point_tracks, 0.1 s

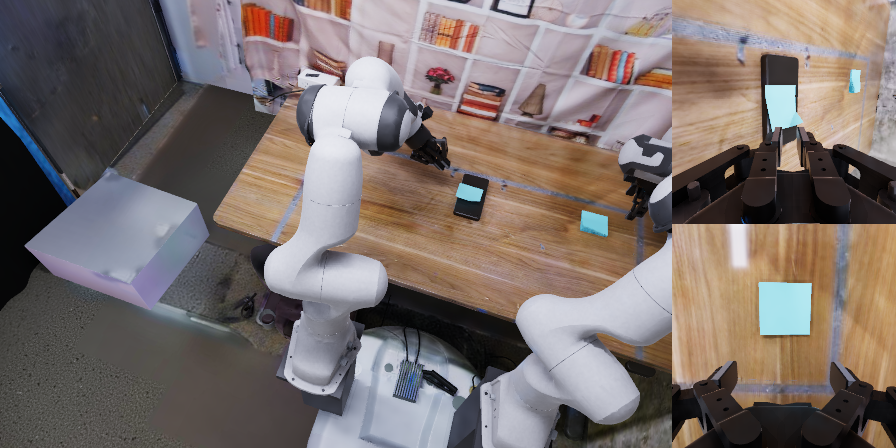R 841 -54 1396, -1 56 83, 34 -78 53, 85. L 321 -182 1470, 69 58 43, 64 -23 -73, 15. Camera 1249, 0 -56 -83
0: (652.5, 178.6, 1.296)
1: (629.3, 219.4, 1.368)
2: (630.0, 191.7, 1.423)
10: (417.7, 137.6, 1.419)
11: (447.2, 161.8, 1.457)
12: (437.8, 165.5, 1.483)

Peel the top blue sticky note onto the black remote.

0: (653.1, 178.2, 1.295)
1: (630.0, 219.1, 1.367)
2: (630.6, 191.3, 1.422)
10: (417.7, 136.7, 1.422)
11: (447.3, 160.7, 1.459)
12: (437.9, 164.5, 1.485)
